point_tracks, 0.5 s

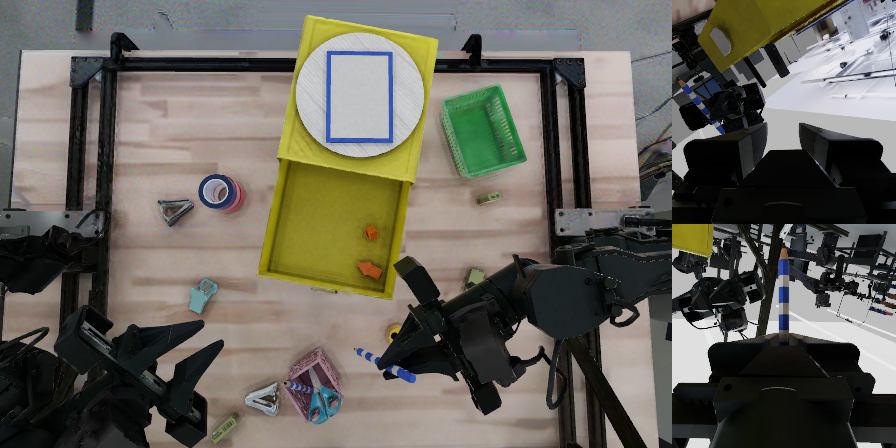R 61 161 414, -86 52 1, 51 85 15, 8. L -143 123 394, 82 -57 6, -49 -75 -44, 30. Camera 699, 2 -8 -100
0: (480.8, 311.6, 0.413)
1: (383.3, 355.9, 0.412)
2: (395.6, 375.8, 0.416)
10: (107.5, 404.7, 0.387)
11: (187.8, 323.8, 0.383)
12: (217.8, 352.3, 0.405)

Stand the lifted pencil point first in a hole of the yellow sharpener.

0: (498.5, 315.9, 0.435)
1: (404.5, 352.9, 0.448)
2: (412.2, 366.9, 0.449)
10: (107.5, 404.8, 0.387)
11: (187.7, 323.7, 0.383)
12: (217.9, 352.5, 0.405)
